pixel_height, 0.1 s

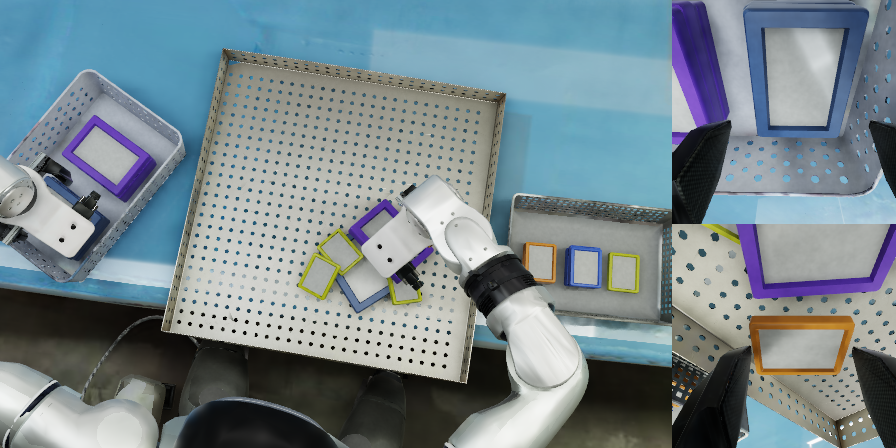R 120 889 178, 9 99 12, -63 -4 77, 57. L -371 885 192, -11 99 9, -60 0 -80, 78. Camera 966, 0 98 19, 100 0 0

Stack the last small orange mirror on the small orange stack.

R459223085500519501481 L045209081500500500501
